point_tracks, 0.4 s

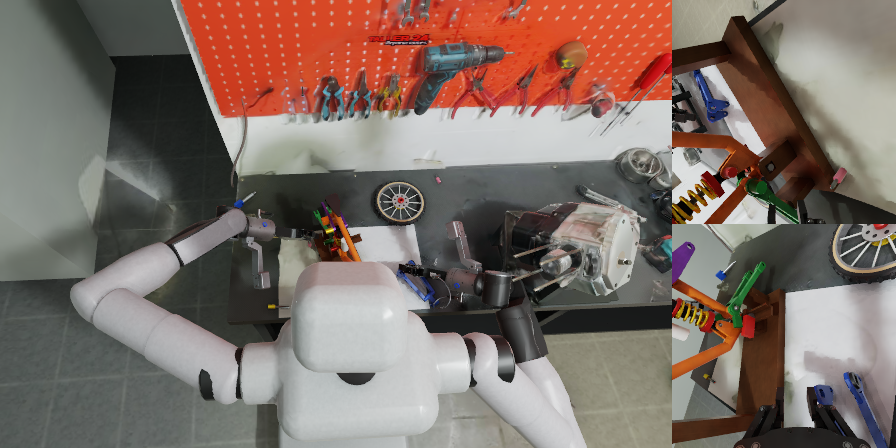R 195 119 1136, -69 -9 71, 71 7 70, 23. L -71 37 1172, 75 13 65, -67 10 74, 23. Camera 1152, 1 -47 -88
0: (444.9, 275.1, 1.051)
1: (401.8, 267.3, 1.121)
2: (411.0, 267.2, 1.151)
10: (275.6, 232.1, 1.094)
11: (306.4, 237.6, 1.188)
12: (315.7, 236.5, 1.156)

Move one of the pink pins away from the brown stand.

0: (461.0, 288.1, 1.047)
1: (419.2, 282.1, 1.130)
2: (429.6, 277.6, 1.155)
10: (273.3, 235.9, 1.100)
11: (303.3, 241.0, 1.197)
12: (312.6, 235.4, 1.168)
